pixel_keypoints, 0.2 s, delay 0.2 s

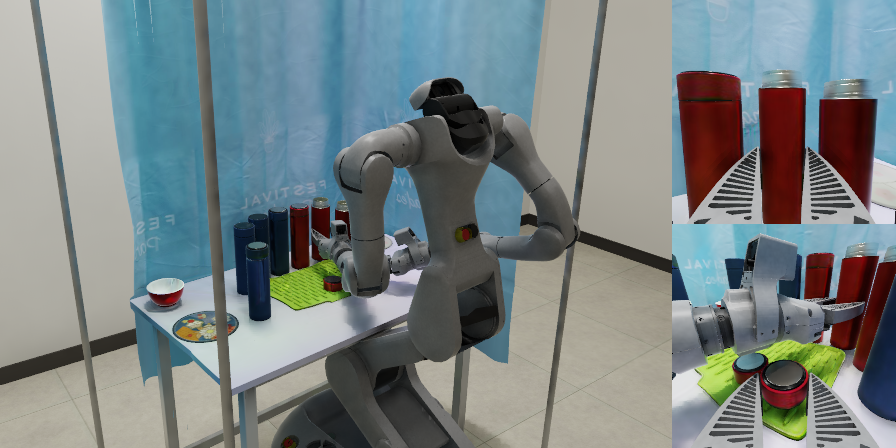R 74 146 2077, -91 24 34, 26 -33 91, 61. L -45 26 2211, -31 -32 90, 95 -10 29, 56. Camera 897, 0 -94 -34

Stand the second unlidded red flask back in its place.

R558566505520583513524574497 L496535504491515501480517506
